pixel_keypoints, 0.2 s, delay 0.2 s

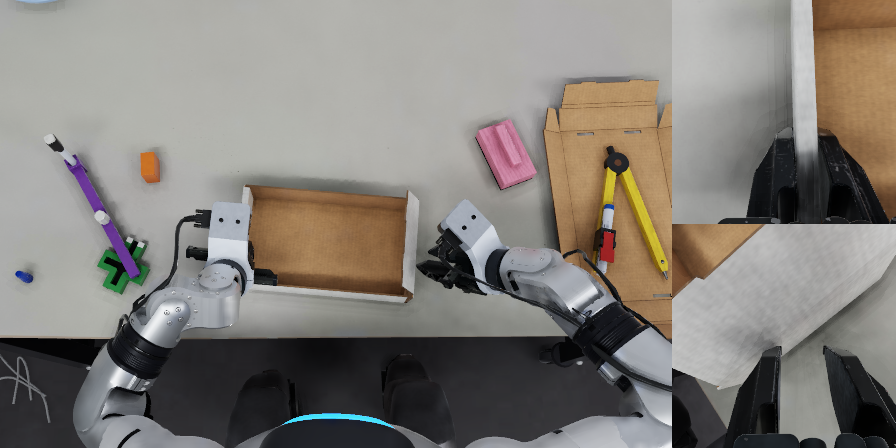R 123 47 908, -63 -6 77, 63 -62 46, 25. L -127 29 940, 4 -33 94, 100 9 -2, 9. Camera 938, 0 -28 -96

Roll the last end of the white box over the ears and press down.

R680556493586548479609527491 L392587500415534500401532500
